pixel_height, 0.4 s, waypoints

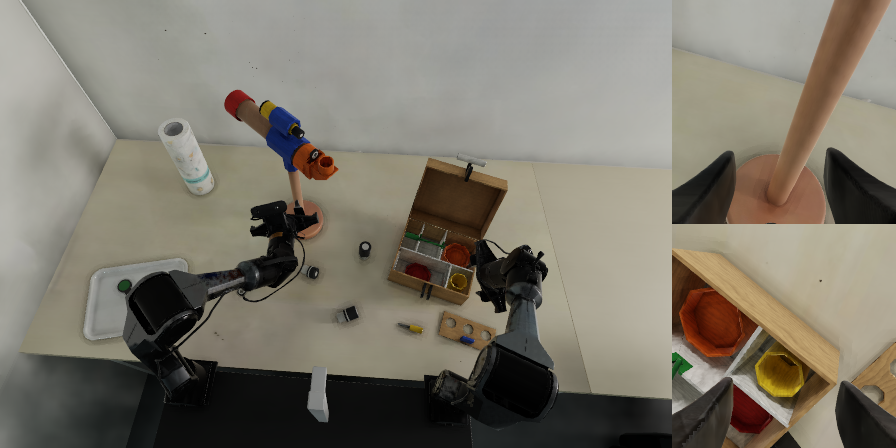R 354 888 338, -3 96 27, 21 27 -94, 59. L -120 838 506, -3 42 91, 97 -20 12, 51. Camera 1021, 1 88 48, 100 -1 0

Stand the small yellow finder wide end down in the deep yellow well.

R465238196521454483501 L277197230492510451499
